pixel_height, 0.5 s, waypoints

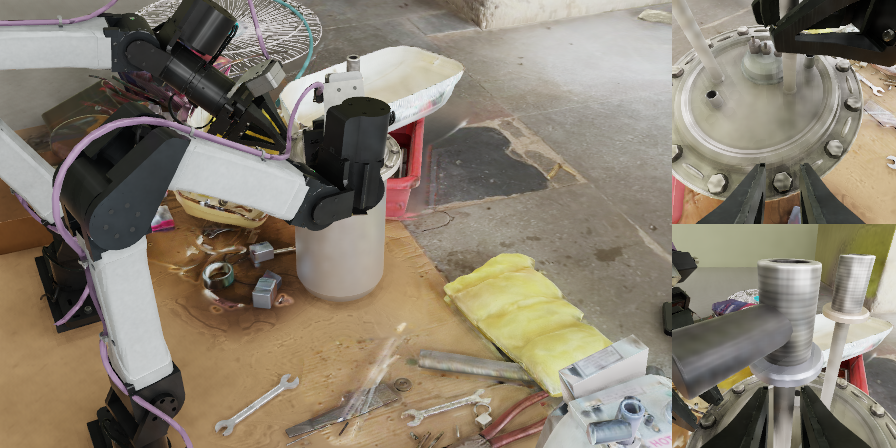R -7 561 1034, -18 5 98, 98 -4 18, 17. L -81 601 1059, 81 55 -21, -27 3 -96, 19. Camera 859, 0 58 82, 100 0 0

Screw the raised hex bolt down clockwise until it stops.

R328121298500497499483 L280130269498449495501
